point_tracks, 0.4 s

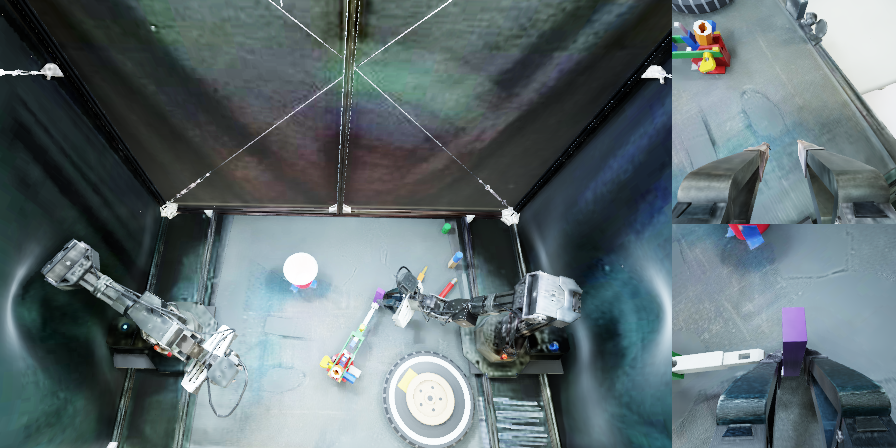R 138 230 1215, -79 -5 62, 51 -62 60, 14. L -243 357 951, 45 62 64, -53 77 -37, 22. Camera 1238, 2 -44 -90
0: (416.9, 306.4, 1.141)
1: (378.7, 303.4, 1.205)
2: (383.5, 295.4, 1.225)
10: (201.2, 352.5, 0.874)
11: (229.1, 381.1, 0.943)
12: (240.0, 365.2, 0.959)

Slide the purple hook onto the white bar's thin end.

0: (417.8, 306.9, 1.145)
1: (381.1, 302.5, 1.215)
2: (384.0, 297.8, 1.227)
10: (201.2, 352.5, 0.874)
11: (229.0, 381.2, 0.943)
12: (240.1, 365.1, 0.959)
